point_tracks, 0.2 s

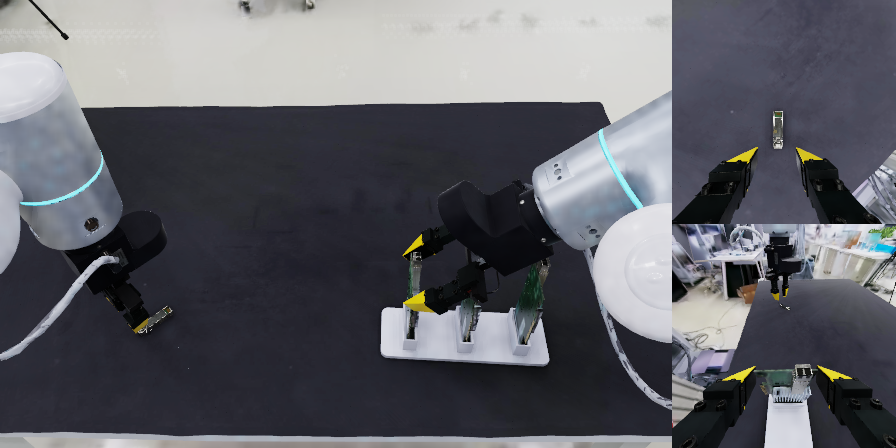R 101 68 687, -69 44 57, 8 -74 67, 69. L -287 124 767, 3 67 74, 70 51 -50, 42. Camera 696, -3 -67 -74
0: (500.5, 237.6, 0.619)
1: (418.0, 309.2, 0.657)
2: (416.3, 251.6, 0.717)
10: (97.8, 259.4, 0.678)
11: (140.3, 327.2, 0.752)
12: (117.0, 300.6, 0.783)

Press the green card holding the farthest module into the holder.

0: (503.5, 237.2, 0.617)
1: (420.7, 314.8, 0.650)
2: (418.5, 246.5, 0.720)
10: (97.7, 259.6, 0.678)
11: (140.3, 327.4, 0.751)
12: (116.8, 300.6, 0.783)
